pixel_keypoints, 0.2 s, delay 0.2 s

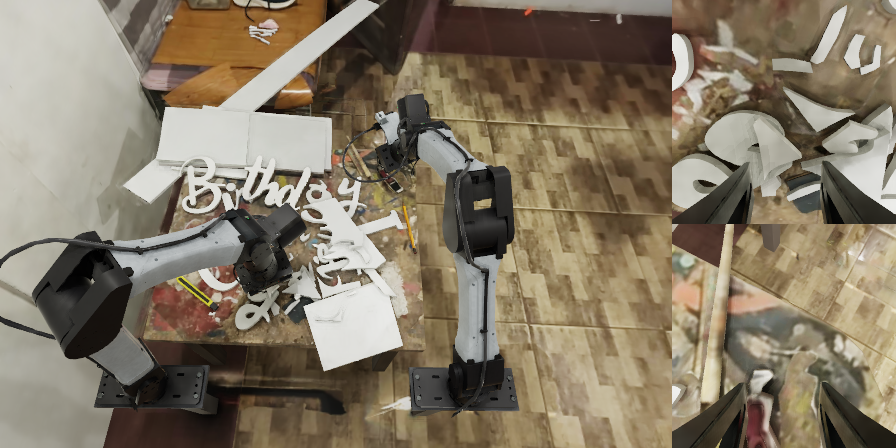R 134 -169 1053, -24 3 97, 88 -41 23, 46. L -140 124 880, 3 44 90, 91 -38 16, 44. Camera 883, 1 -48 -88

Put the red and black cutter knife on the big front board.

R574407473542432476567415478 L425556500448578500423594501
